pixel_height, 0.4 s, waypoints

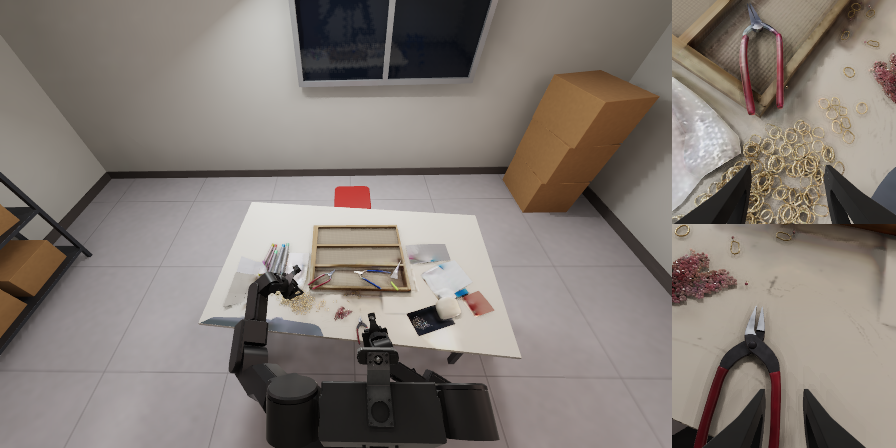R 111 1187 476, -15 73 67, 97 -1 23, 25. L -201 1119 641, 55 79 26, 54 -11 -83, 49. Camera 1216, -2 74 68, 100 3 0

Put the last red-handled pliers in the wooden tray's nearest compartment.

R370330031500499500501 L298289097500500500501
